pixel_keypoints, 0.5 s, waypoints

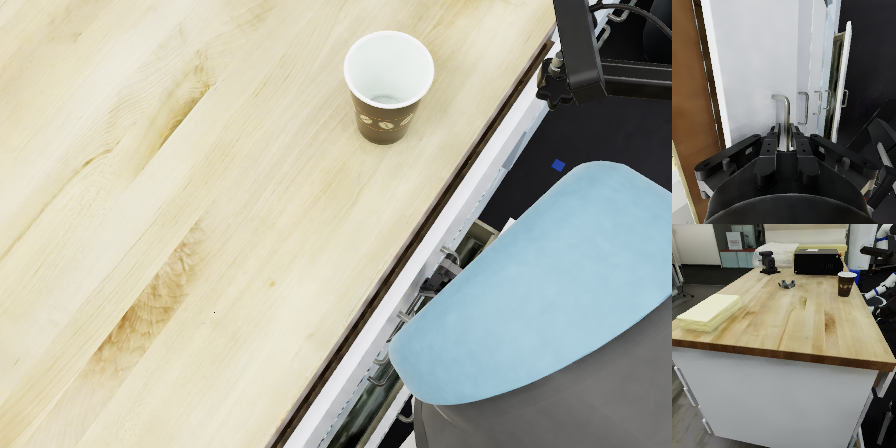R 120 81 920, -49 0 87, 67 64 37, 15. Camera 963, 0 -38 -93

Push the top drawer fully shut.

R662607505583581504600604503
